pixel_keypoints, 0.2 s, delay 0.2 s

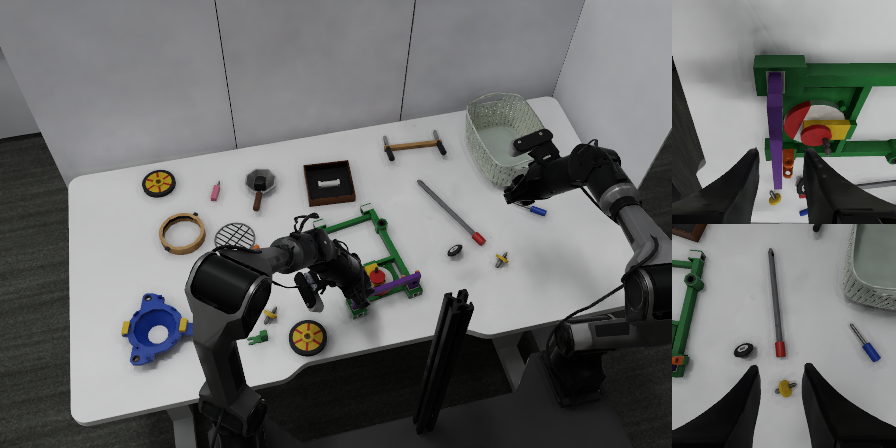R 338 -64 1297, -31 14 94, 86 -39 34, 27. L 53 115 1324, 45 35 82, -38 -76 53, 28. Camera 1231, 0 -58 -81

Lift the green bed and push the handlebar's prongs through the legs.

R697421525651447524673433524 L499555498520569499528605497
